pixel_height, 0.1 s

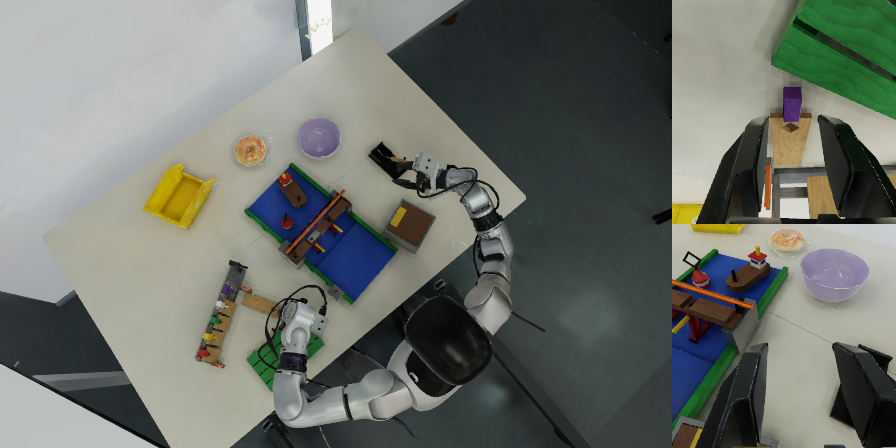R 163 1045 464, -86 41 30, 32 -2 95, 41. L -131 1175 119, -31 95 9, -37 -3 -93, 30. Camera 1215, 0 95 30, 100 0 0

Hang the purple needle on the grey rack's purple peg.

R399174170500500500499 L287313042501500499501
